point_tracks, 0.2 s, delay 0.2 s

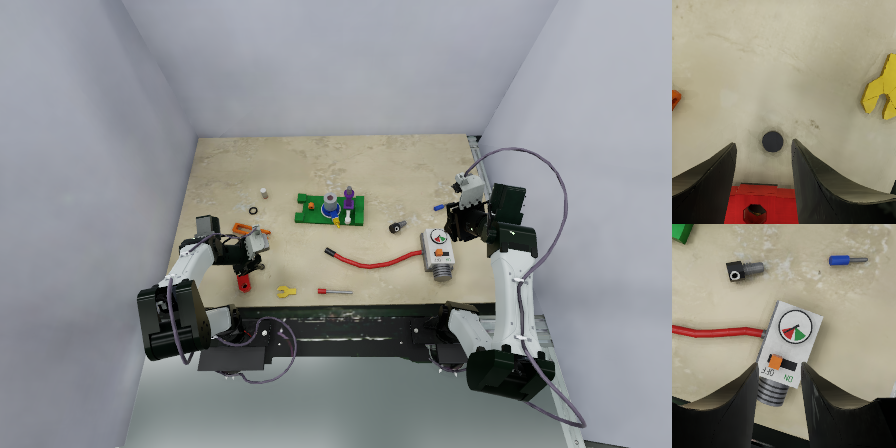R 314 3 851, -25 -25 93, 93 -32 16, 31. L -241 114 981, 66 8 74, 34 85 -40, 42. Camera 966, -1 -48 -88
0: (482.6, 238.1, 0.739)
1: (443.9, 228.0, 0.847)
2: (460.5, 221.9, 0.855)
10: (222.8, 260.6, 0.892)
11: (261.1, 269.7, 0.969)
12: (256.3, 251.6, 0.994)

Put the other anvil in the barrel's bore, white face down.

0: (482.6, 238.2, 0.739)
1: (444.0, 228.0, 0.847)
2: (460.5, 221.9, 0.855)
10: (224.9, 262.0, 0.905)
11: (262.6, 272.3, 0.979)
12: (258.1, 254.5, 1.007)
